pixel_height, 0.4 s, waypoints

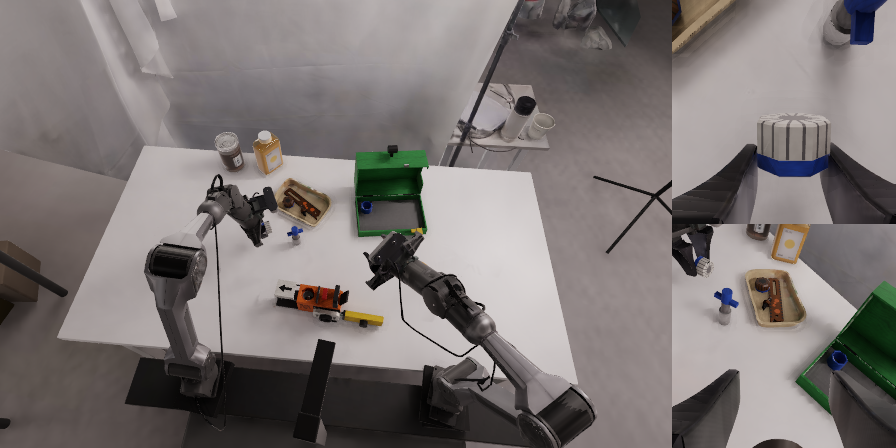R 103 803 412, -47 52 71, 71 -26 66, 53. L -216 981 564, 24 96 14, 35 5 -94, 34. Camera 1059, 0 86 51, 100 -1 0

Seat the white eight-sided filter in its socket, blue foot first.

R364243259453490521499 L294240151549503478466
